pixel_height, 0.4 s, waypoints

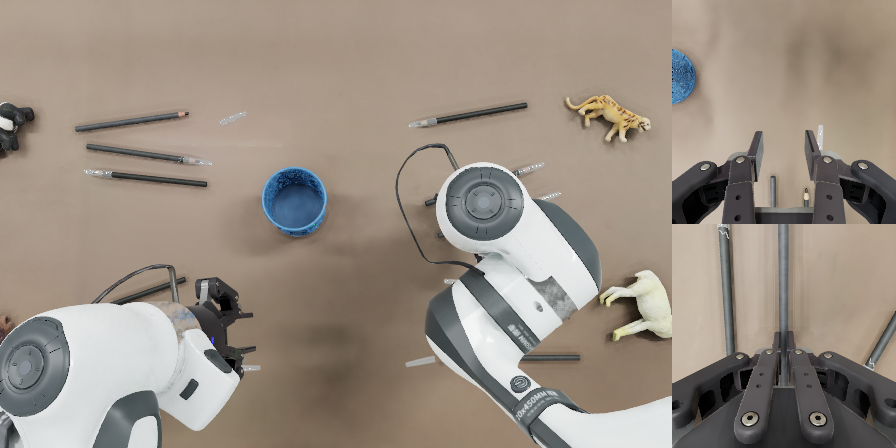R 206 861 105, 21 98 7, 32 0 -95, 7. L -111 770 -46, 31 95 1, 8 -1 -100, 39. Camera 883, 1 99 12, 100 -1 0

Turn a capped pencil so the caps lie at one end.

R473223032500500500512 L244333113500500500501
